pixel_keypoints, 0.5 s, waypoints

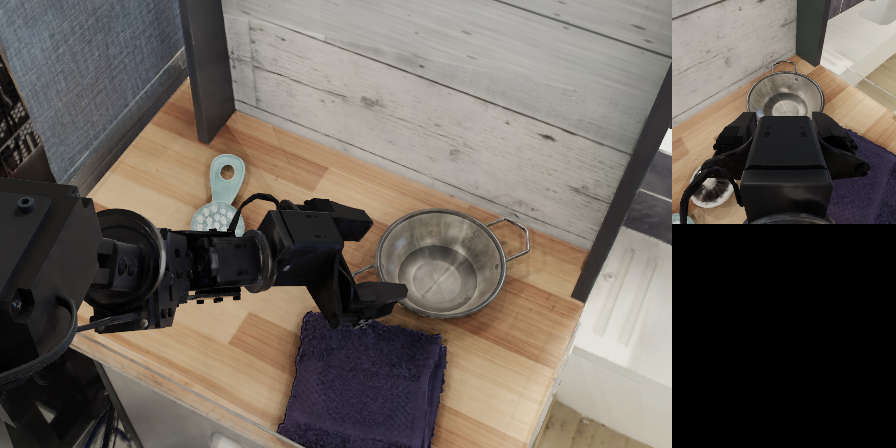R 23 26 607, 79 3 62, 37 78 -51, 52. Camera 572, 0 -58 -82

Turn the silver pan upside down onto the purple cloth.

R381560503509502504550623504
